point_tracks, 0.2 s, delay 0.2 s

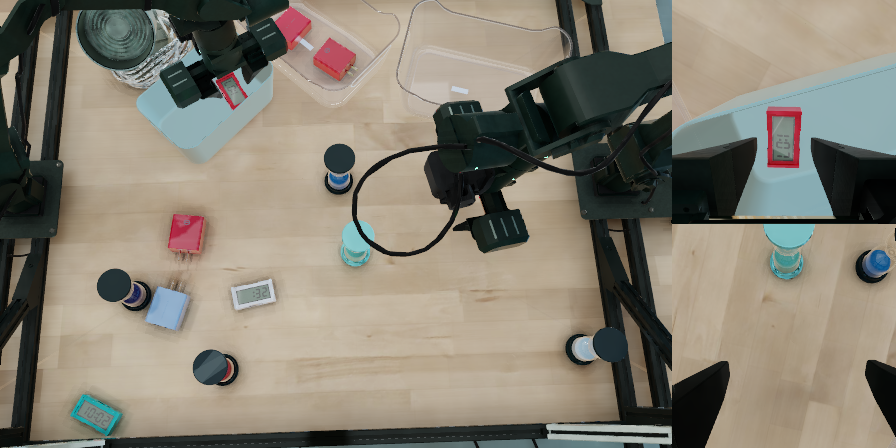R 151 -36 777, -34 34 88, -27 -93 25, 79. L -164 -220 946, 0 27 96, -85 50 -14, 44. Camera 909, 1 -27 -96
0: (505.1, 156.6, 0.671)
1: (463.4, 232.0, 0.764)
2: (439.5, 162.4, 0.789)
10: (218.9, 43.8, 0.830)
11: (215.1, 95.5, 0.941)
12: (250.6, 76.5, 0.951)

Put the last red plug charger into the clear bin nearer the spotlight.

0: (505.2, 156.6, 0.671)
1: (463.5, 232.1, 0.764)
2: (439.6, 162.3, 0.789)
10: (217.7, 43.7, 0.826)
11: (213.5, 96.0, 0.937)
12: (250.4, 76.5, 0.946)
